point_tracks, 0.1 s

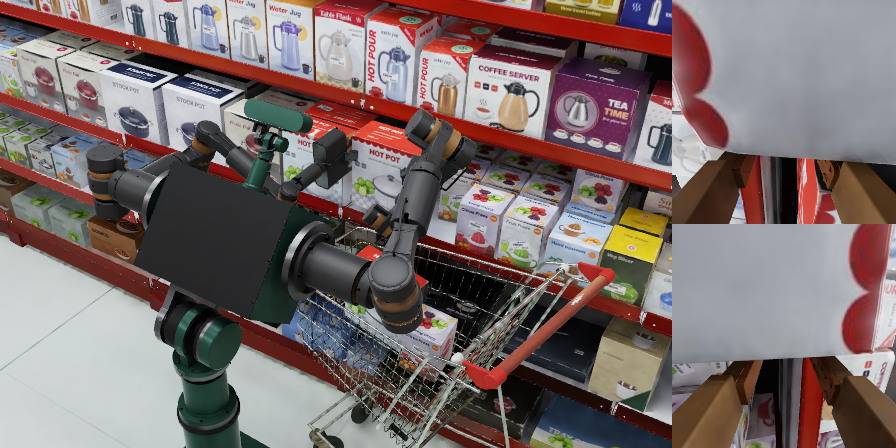R 242 -162 1982, 34 -66 67, -10 -73 -67, 30. L 49 -232 2091, 61 -53 59, 5 77 63, 32. Base. Head 0 30. Camera 1237, 0 -83 -56
0: (415.0, 191.3, 1.902)
1: (427.5, 170.3, 1.999)
2: (427.2, 155.3, 1.965)
10: (327.1, 161.5, 2.020)
11: (354.0, 148.8, 2.107)
12: (353.3, 133.1, 2.074)
base: (0.000, 0.000, 0.000)
head: (0.000, 0.521)

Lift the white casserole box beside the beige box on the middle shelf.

0: (412.9, 192.2, 1.894)
1: (425.6, 170.9, 1.991)
2: (425.2, 156.1, 1.957)
10: (324.8, 162.0, 2.012)
11: (351.9, 149.1, 2.099)
12: (351.2, 133.7, 2.066)
